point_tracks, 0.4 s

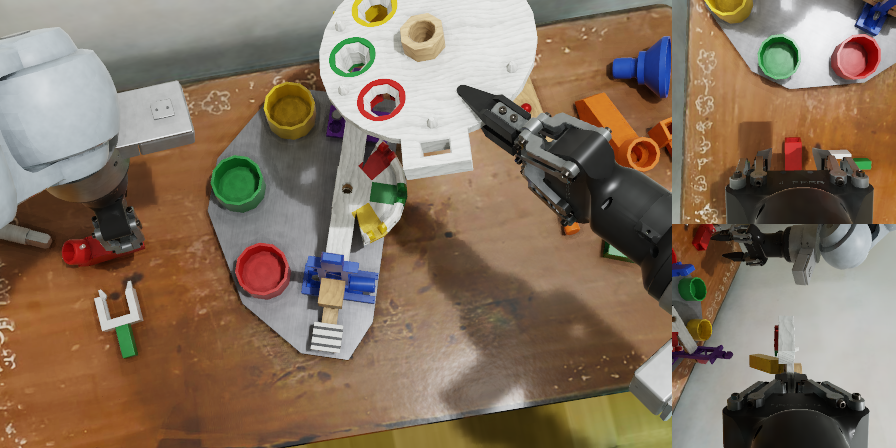R 97 -91 585, -67 -59 45, -24 -39 -89, 8. L -210 -6 815, -6 25 97, 30 93 -22, 50. Camera 864, -2 -23 -97
0: (605.0, 194.2, 0.532)
1: (471.3, 109.0, 0.598)
2: (467.6, 88.4, 0.573)
10: (101.7, 183.3, 0.698)
11: (136.3, 250.9, 0.807)
12: (119.3, 186.2, 0.822)

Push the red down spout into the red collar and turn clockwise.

0: (605.0, 194.1, 0.532)
1: (470.7, 106.2, 0.594)
2: (468.1, 91.5, 0.577)
10: (111.7, 199.2, 0.738)
11: (143.5, 262.8, 0.846)
12: (127.1, 200.0, 0.862)
